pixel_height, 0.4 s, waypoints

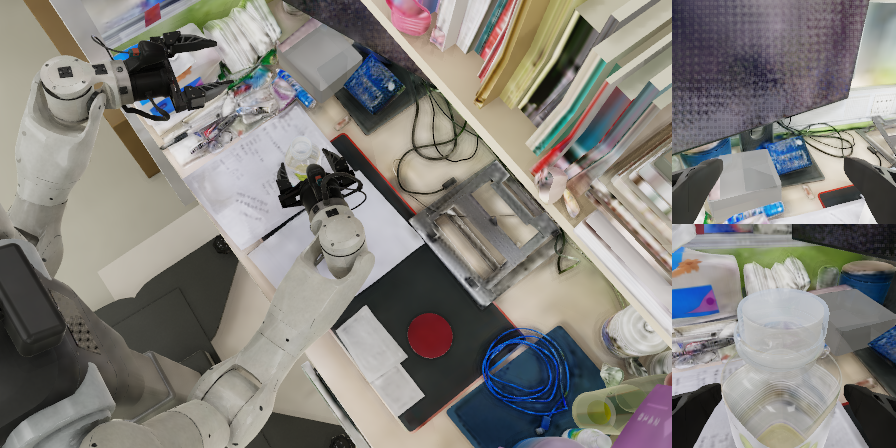R -62 1148 509, -32 42 85, 93 -1 36, 82. L -211 987 626, 90 26 36, 38 -1 -93, 82. Camera 1263, 0 95 32, 100 0 0

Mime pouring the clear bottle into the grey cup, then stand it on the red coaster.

R302158108500500500461
